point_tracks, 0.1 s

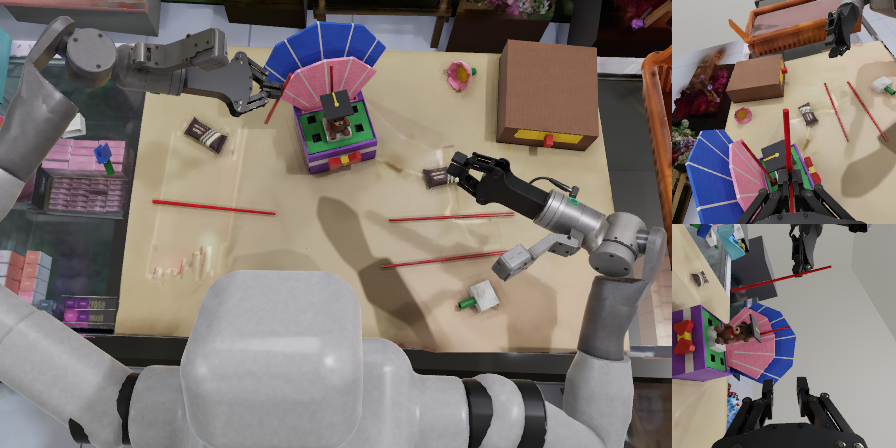R 183 -89 877, -87 -47 16, 10 -48 -87, 22. L -87 -197 859, 91 6 42, -1 99 -12, 4. Camera 1040, -1 -31 -95
0: (530.4, 201.8, 0.858)
1: (453.2, 172.7, 0.895)
2: (461.2, 156.8, 0.858)
10: (195.6, 77.5, 0.809)
11: (277.1, 98.5, 0.858)
12: (277.4, 83.0, 0.861)

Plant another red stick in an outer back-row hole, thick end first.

0: (530.3, 201.7, 0.858)
1: (453.1, 172.9, 0.896)
2: (461.3, 156.5, 0.858)
10: (199.8, 86.1, 0.847)
11: (281.6, 97.8, 0.874)
12: (281.4, 85.3, 0.878)
